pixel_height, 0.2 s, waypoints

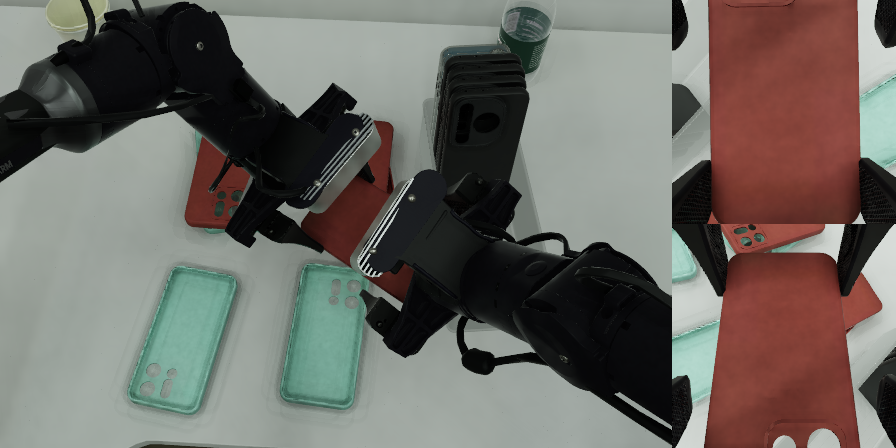R 61 527 278, -36 74 57, 59 -30 75, 97. L 0 536 328, 51 86 -4, -58 30 -76, 72. Camera 691, 0 86 50, 100 0 0

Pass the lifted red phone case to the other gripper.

R411253173500500500503 L336207155500500500491
